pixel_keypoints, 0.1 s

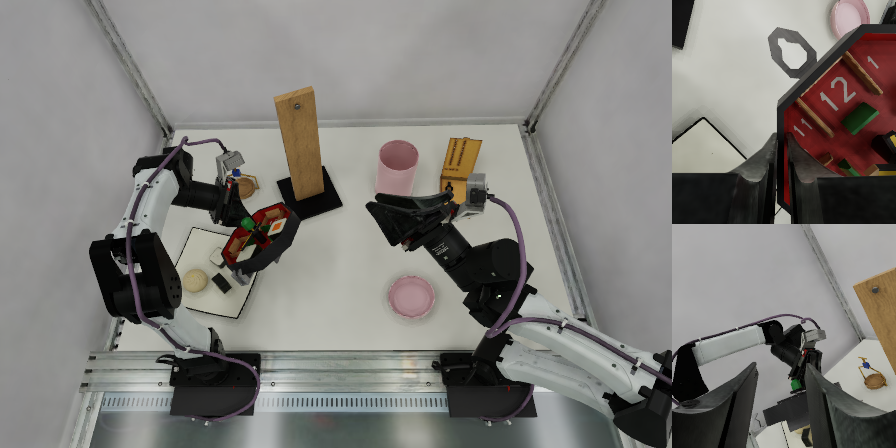R 74 -36 646, -65 -75 -5, 40 -40 83, 35. L -194 -7 911, 85 17 49, 44 29 -85, 5. Camera 970, -3 -49 -87

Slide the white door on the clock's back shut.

R610564503553495516564477521 L368485486419505510417499501
